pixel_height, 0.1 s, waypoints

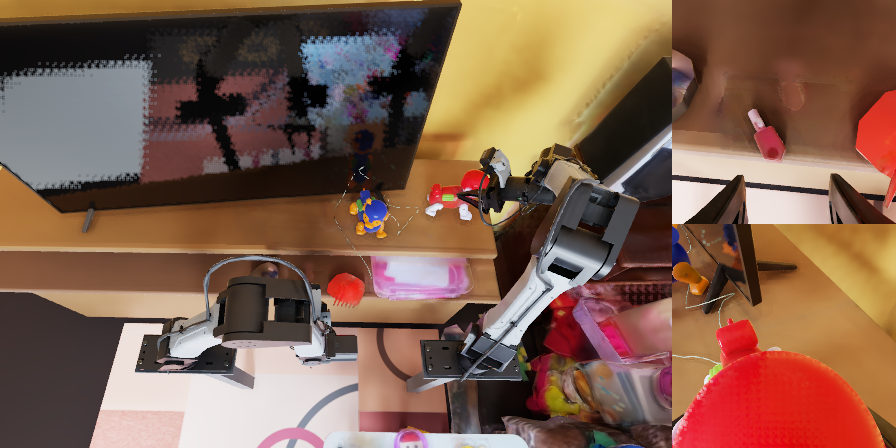R 331 758 511, -74 52 42, 50 2 87, 65. L -61 954 277, -9 60 79, 100 2 10, 42. Camera 1015, 1 88 47, 100 -1 0

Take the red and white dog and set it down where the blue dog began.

R467185259503499506493 L305300056508492499499
